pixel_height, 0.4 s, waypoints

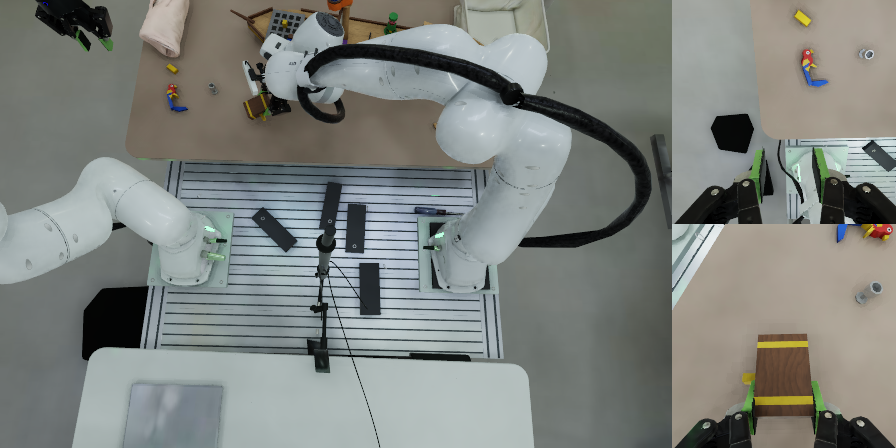R -193 947 593, -57 82 -5, -35 -19 92, 47. L -531 720 603, 0 100 0, 100 0 -3, 45. Camera 1003, 1 97 25, 100 -1 0

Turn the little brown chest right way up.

R263098067533486460460 L097043283500500500499
